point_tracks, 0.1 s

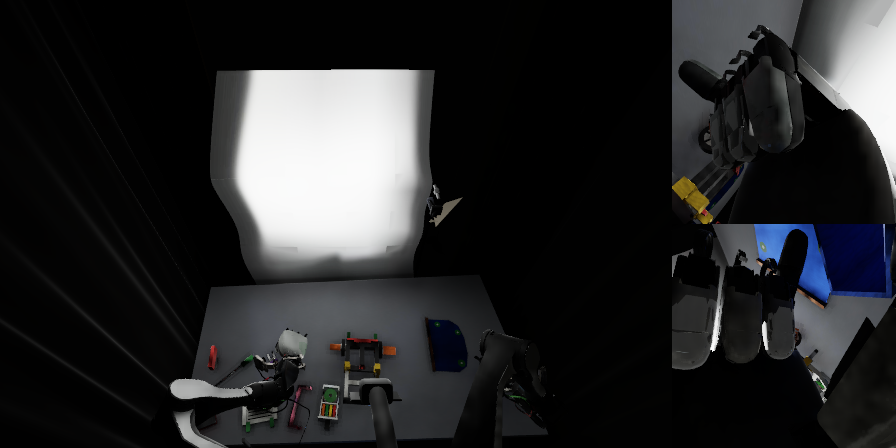R 536 472 1037, 24 59 77, 51 60 -62, 59, tips 28 118 76, 32 34 83, 25 75 10, 40 75 -2, 55 74 -17. L -155 470 1121, 31 64 70, 13 -76 64, 22, tips 35 -98 69, 35 -49 70, 16 -73 11, 31 -72 -4, 44 -72 -18. Camera 1193, -2 -71 -71
0: (509.1, 360.6, 0.945)
1: (492.5, 359.8, 1.062)
2: (512.9, 381.5, 1.013)
3: (0.028, 0.118, 0.076)
4: (0.032, 0.034, 0.083)
5: (0.025, 0.075, 0.010)
6: (0.040, 0.075, -0.002)
7: (0.055, 0.074, -0.017)
10: (276.5, 346.1, 1.036)
11: (292.8, 352.9, 1.134)
12: (290.2, 365.3, 1.107)
13: (0.035, -0.098, 0.069)
14: (0.035, -0.049, 0.070)
15: (0.016, -0.073, 0.011)
16: (0.031, -0.072, -0.004)
17: (0.044, -0.072, -0.018)

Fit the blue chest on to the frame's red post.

0: (509.5, 360.8, 0.944)
1: (491.8, 359.0, 1.063)
2: (513.8, 382.3, 1.011)
3: (0.029, 0.118, 0.076)
10: (275.5, 346.5, 1.042)
11: (291.4, 353.0, 1.141)
12: (289.0, 367.4, 1.108)
14: (0.035, -0.050, 0.070)
